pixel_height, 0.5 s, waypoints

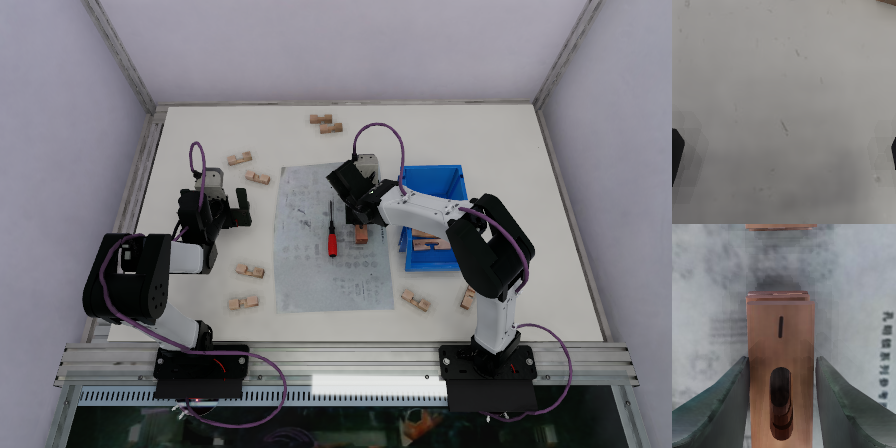R 48 900 521, -1 79 61, 100 -1 3, 28. L -281 901 554, 7 38 92, 100 -4 -6, 87. Camera 948, -1 88 48, 100 2 0

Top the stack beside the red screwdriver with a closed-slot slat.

R361213051500500501512 L230203047500500500500
